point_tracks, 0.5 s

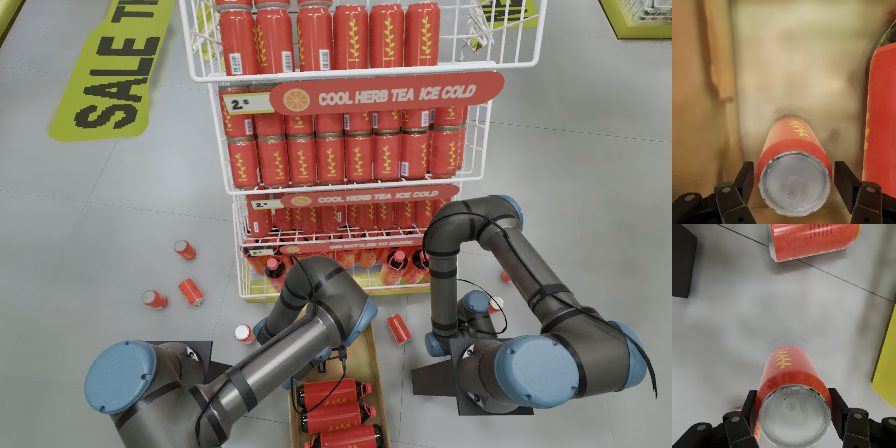R 452 376 1403, 0 43 90, -27 -87 41, 65. L -57 501 1377, 0 41 91, 11 90 -41, 73. Camera 1564, 0 -42 -91
0: (460.6, 313.8, 1.294)
1: (455.4, 330.5, 1.385)
2: (446.7, 309.4, 1.420)
10: (320.0, 351.2, 1.268)
11: (322.4, 366.9, 1.358)
12: (320.2, 341.4, 1.397)

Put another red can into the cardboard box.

0: (460.6, 313.6, 1.294)
1: (454.4, 327.9, 1.389)
2: (447.7, 311.6, 1.416)
10: (319.1, 349.3, 1.204)
11: (321.7, 365.8, 1.294)
12: (319.4, 339.3, 1.332)
